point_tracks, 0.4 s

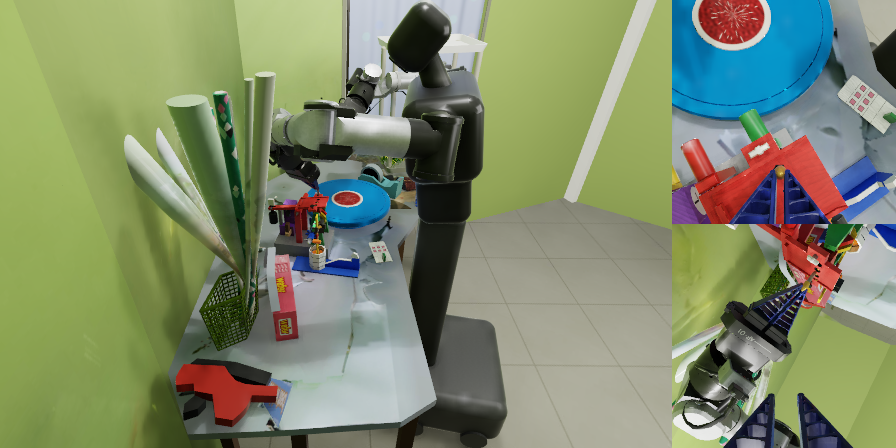R 11 -302 1363, -43 81 -40, 85 51 12, 17. L -65 -120 1312, 45 43 78, 77 26 -59, 7. Camera 886, 0 -82 -57
0: (353.8, 110.7, 1.410)
1: (334.6, 132.3, 1.360)
2: (343.8, 138.2, 1.365)
10: (296.9, 167.5, 1.218)
11: (319.2, 188.2, 1.304)
12: (313.1, 186.5, 1.320)

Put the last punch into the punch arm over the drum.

0: (353.8, 110.8, 1.411)
1: (334.5, 132.3, 1.360)
2: (343.9, 138.3, 1.365)
10: (295.1, 166.9, 1.220)
11: (316.6, 188.8, 1.305)
12: (312.2, 187.6, 1.317)
